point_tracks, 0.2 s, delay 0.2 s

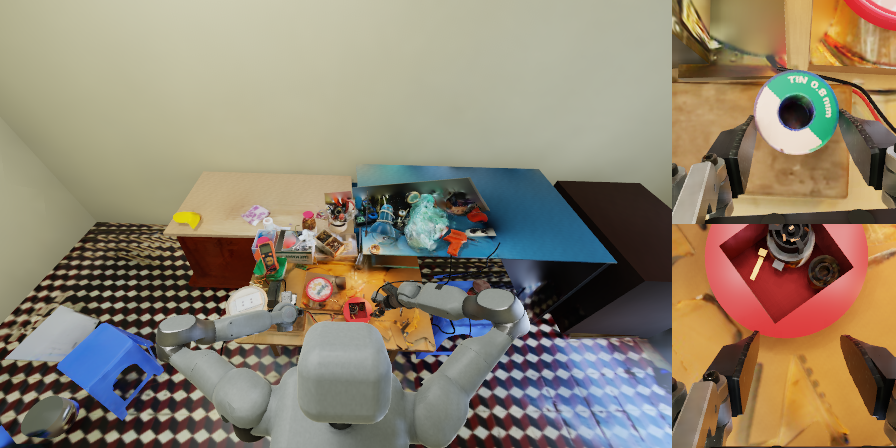R 182 419 1285, -34 50 80, 51 -62 60, 55. L -203 431 1291, -3 32 95, 100 -3 5, 52. Camera 1317, 1 -69 -72
0: (385.8, 304.5, 1.189)
1: (370.3, 317.3, 1.262)
2: (376.9, 304.6, 1.307)
10: (291.0, 312.7, 1.177)
11: (301.6, 312.5, 1.293)
12: (286.8, 313.2, 1.289)

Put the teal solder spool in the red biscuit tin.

0: (404.5, 307.9, 1.151)
1: (388.7, 322.9, 1.219)
2: (393.1, 308.7, 1.267)
10: (301.6, 310.8, 1.183)
11: (311.5, 313.3, 1.289)
12: (305.8, 310.7, 1.298)
